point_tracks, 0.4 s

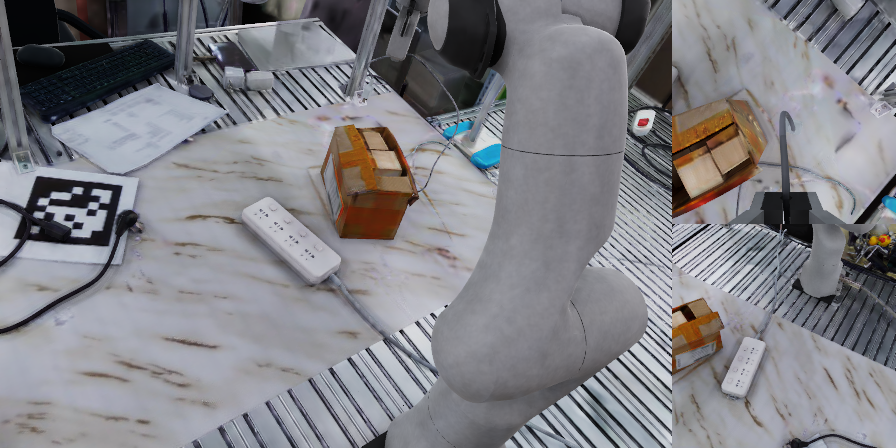R 121 -338 1137, -22 67 71, 25 -67 70, 3. Camera 815, 24 -68 -69
0: (416.5, -5.2, 1.052)
1: (396.3, 55.4, 1.129)
2: (398.3, 50.0, 1.146)

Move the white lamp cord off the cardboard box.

0: (427.8, -1.2, 1.120)
1: (406.1, 55.2, 1.196)
2: (409.1, 51.6, 1.210)
